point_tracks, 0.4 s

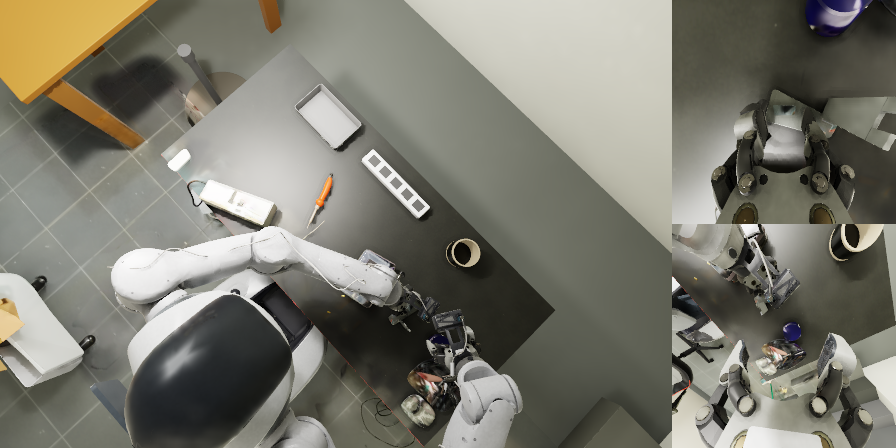R 292 301 992, -7 -20 98, 97 -23 3, 99. L 241 267 1226, 51 40 76, -50 86 -12, 44. Camera 1275, 0 -13 -99
0: (465.5, 363.7, 0.874)
1: (425.0, 343.4, 0.990)
2: (468.6, 332.6, 0.993)
10: (395.7, 296.7, 1.135)
11: (405.2, 314.7, 1.223)
12: (414.5, 297.3, 1.230)

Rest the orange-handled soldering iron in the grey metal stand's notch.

0: (465.5, 363.7, 0.874)
1: (424.8, 343.5, 0.990)
2: (468.8, 332.6, 0.993)
10: (386.9, 286.7, 1.071)
11: (394.9, 306.2, 1.163)
12: (406.6, 289.2, 1.168)
